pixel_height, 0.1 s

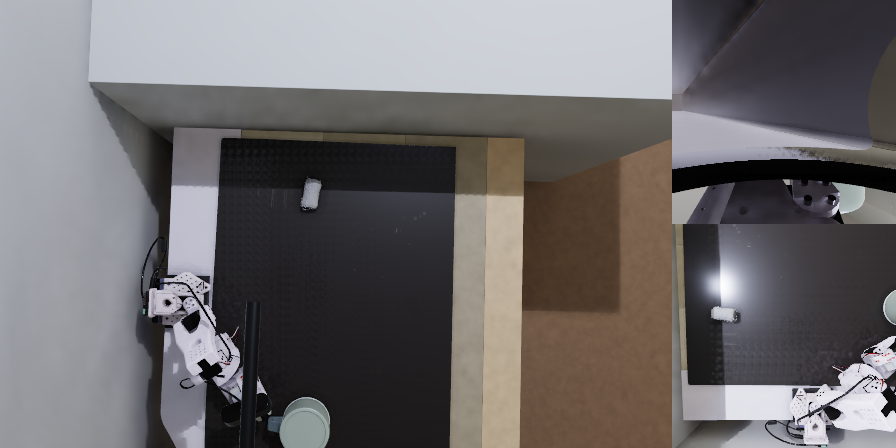R -126 1361 -274, 51 28 -81, 85 0 53, 15. Camera 1394, 0 100 5, 100 0 0

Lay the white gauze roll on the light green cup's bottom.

R268398040510493507501
